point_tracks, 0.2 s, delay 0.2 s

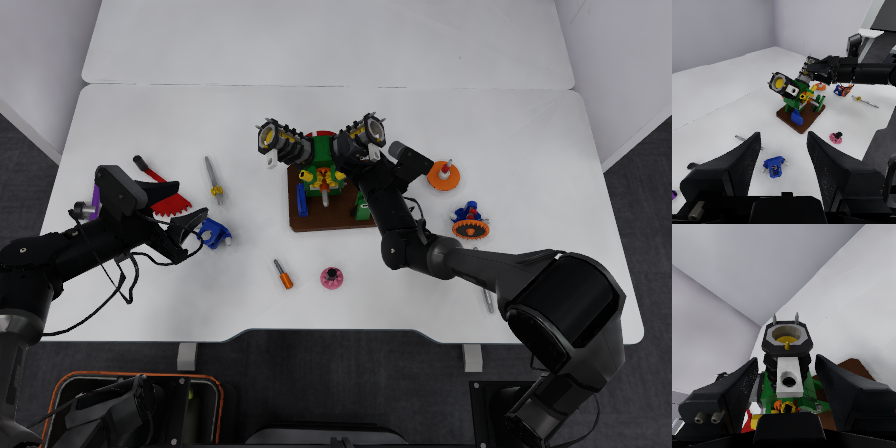R 43 -136 783, -29 -77 56, 70 23 68, 75. L -230 -34 674, 58 -40 70, 73 63 -24, 59. Camera 849, 2 -39 -92
0: (383.8, 197.5, 0.716)
1: (341.5, 137.9, 0.751)
2: (377.0, 156.4, 0.816)
10: (111.8, 234.9, 0.589)
11: (202.8, 218.1, 0.664)
12: (169.1, 185.9, 0.683)

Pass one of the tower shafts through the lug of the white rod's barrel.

0: (388.8, 205.4, 0.704)
1: (345.6, 144.3, 0.739)
2: (381.7, 162.9, 0.804)
10: (116.7, 227.2, 0.595)
11: (204.0, 213.5, 0.678)
12: (168.4, 185.6, 0.699)
